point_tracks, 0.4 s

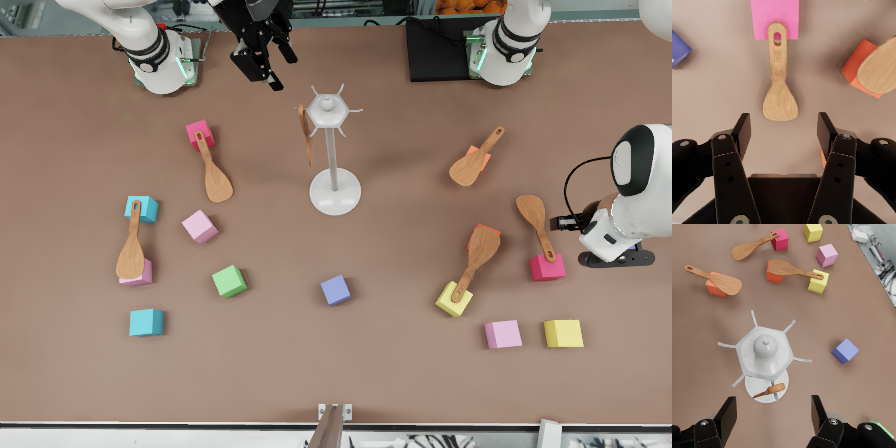R -92 -270 715, 42 50 75, -33 86 -39, 67. L 528 2 908, 5 9 99, -100 5 5, 59. Camera 1079, -3 -31 -95
0: (244.8, 12.3, 0.625)
1: (293.6, 56.1, 0.732)
2: (275.1, 90.7, 0.698)
10: (601.4, 219.3, 0.788)
11: (551.3, 225.7, 0.910)
12: (587.2, 223.8, 0.906)

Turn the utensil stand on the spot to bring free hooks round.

0: (296.8, 15.4, 0.609)
1: (326.7, 64.5, 0.726)
2: (303.3, 96.3, 0.692)
10: (590.6, 235.5, 0.850)
11: (544.1, 237.1, 0.971)
12: (577.5, 235.8, 0.969)
